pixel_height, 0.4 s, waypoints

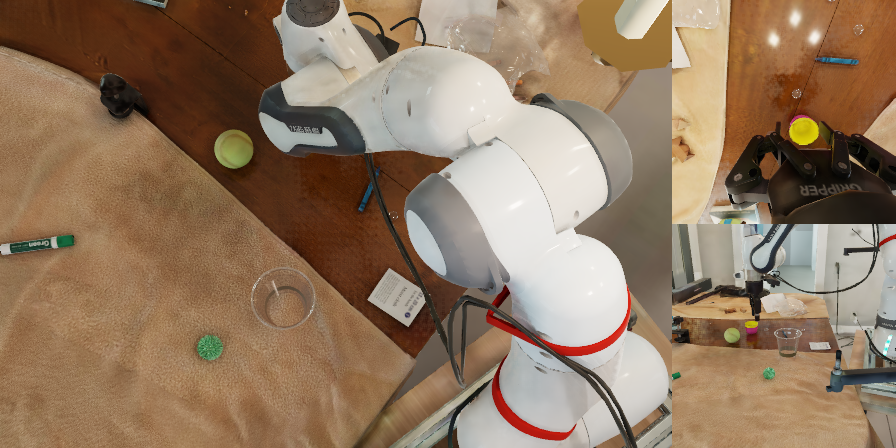R -27 1324 574, 2 100 1, -33 1 -94, 70. Camera 1393, 0 96 28, 100 0 0

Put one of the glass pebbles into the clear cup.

R348131025499528501480
